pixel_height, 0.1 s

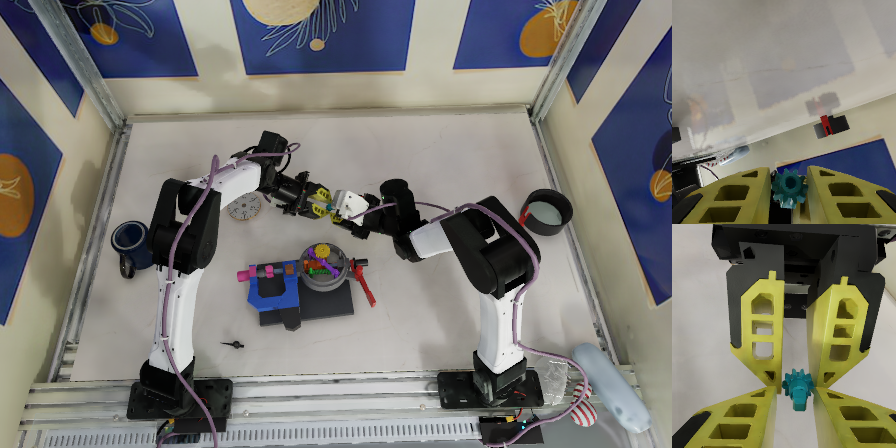R -11 902 571, -80 38 46, 32 -39 86, 17. L -29 912 585, 83 56 -8, 28 -29 91, 17. Camera 977, -1 86 51, 100 1 0

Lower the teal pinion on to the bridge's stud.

R336209075500501500483 L328207066500500500483
